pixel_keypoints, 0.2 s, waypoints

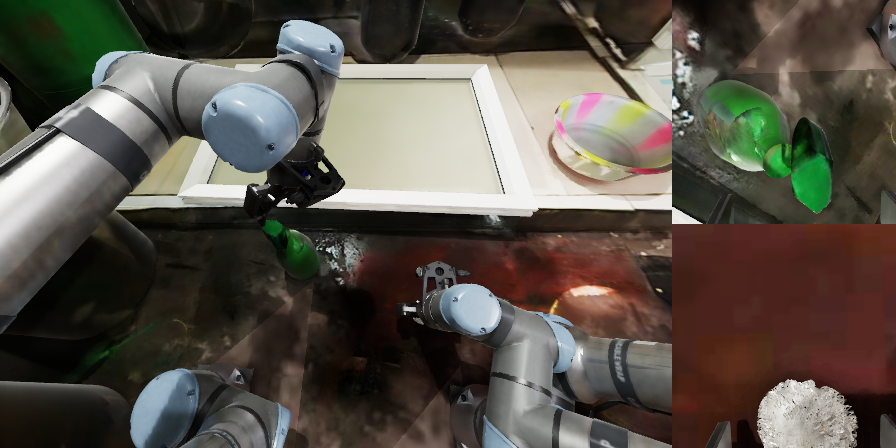R 223 229 699, 5 33 94, 100 4 -7, 88. L -112 -19 539, -28 59 76, -71 40 -58, 88. Camera 754, -4 -49 -87

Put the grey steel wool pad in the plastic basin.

R598629506564628505605632505 L455401452422489457468460462
